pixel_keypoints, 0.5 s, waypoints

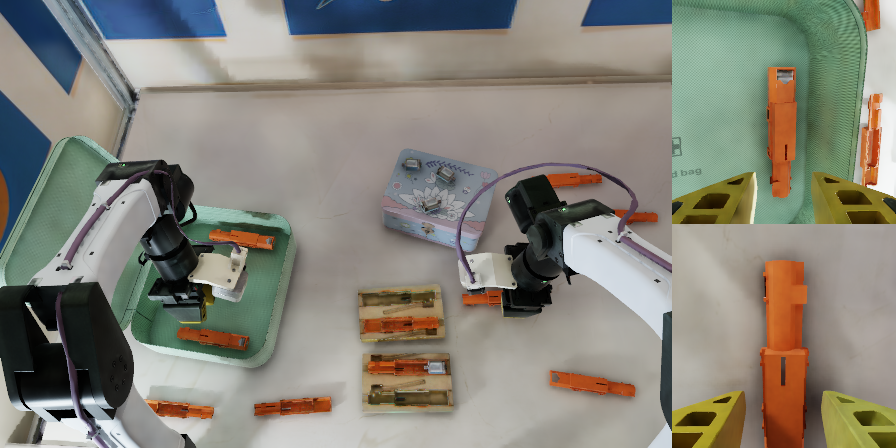R 278 115 851, -10 46 88, 0 -88 47, 36. L -206 133 813, 22 75 63, -18 66 -73, 26. Camera 856, -10 -45 -89

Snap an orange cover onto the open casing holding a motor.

R702561500670616508668592493 L337545500364642503374611498
